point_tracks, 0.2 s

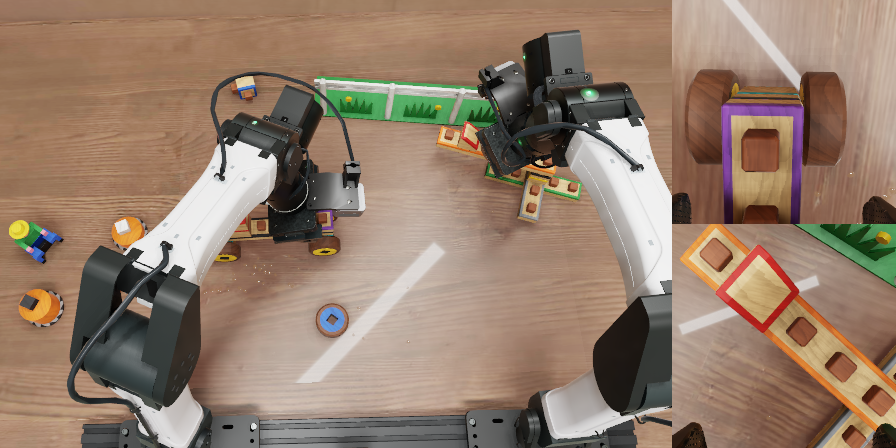R 244 -116 820, -5 -2 100, 90 -44 4, 58. L -41 -9 854, 24 33 91, 5 93 -35, 62. Camera 903, 0 -33 -94
0: (539.5, 131.8, 0.700)
1: (481.4, 155.2, 0.819)
2: (529.4, 131.8, 0.822)
10: (282.3, 186.9, 0.745)
11: (309.4, 244.2, 0.840)
12: (307.4, 193.2, 0.869)

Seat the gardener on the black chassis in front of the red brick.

0: (539.4, 131.8, 0.701)
1: (481.5, 155.2, 0.819)
2: (529.1, 132.0, 0.822)
10: (267.6, 167.6, 0.700)
11: (301.9, 229.0, 0.796)
12: (292.4, 174.2, 0.826)
